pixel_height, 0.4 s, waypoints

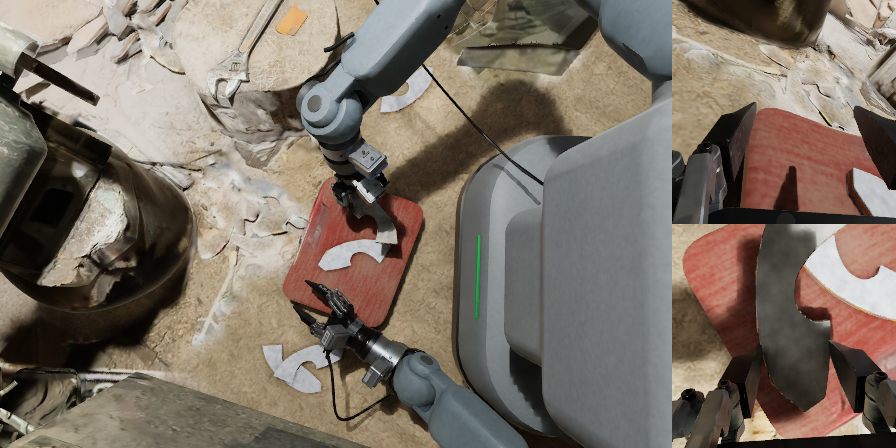R 43 946 129, 19 91 -36, -72 -12 -68, 50. L -84 960 -71, -80 26 54, 41 -42 81, 69. Camera 1058, -1 100 9, 100 1 0

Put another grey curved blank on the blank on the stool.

R351216114504432506460 L315346073466471462501
